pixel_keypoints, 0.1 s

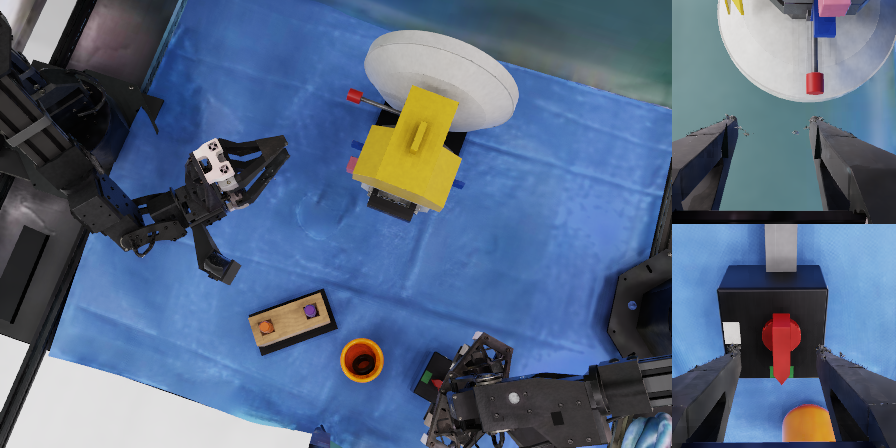R 159 223 800, 1 21 98, -49 85 -18, 39. L -72 -92 749, 88 -46 10, 0 20 98, 38. Camera 911, 0 -20 -98

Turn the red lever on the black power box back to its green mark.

R646762428635718440611785438 L357456500445401497441381503
